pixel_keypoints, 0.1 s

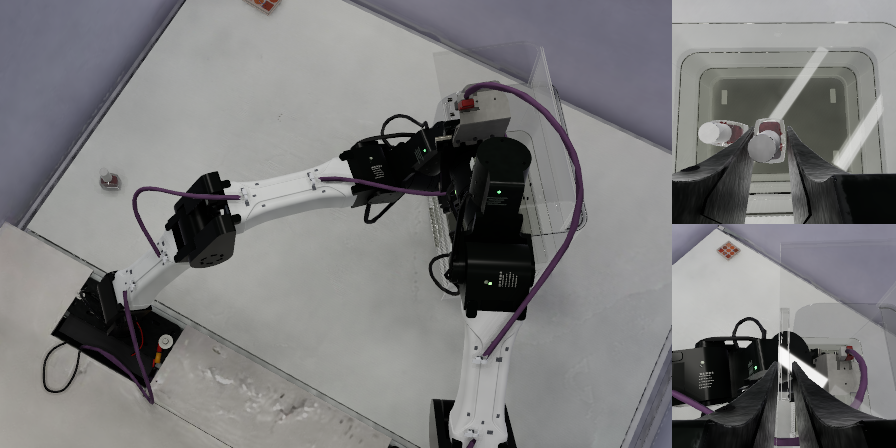R 153 -112 1078, -13 -75 65, 99 -15 3, 10. L 239 -53 1358, 86 7 51, 12 94 -33, 24. Camera 1449, 0 -33 -94

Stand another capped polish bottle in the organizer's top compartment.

R640473500609374500627369500 L593447510648467517647450511
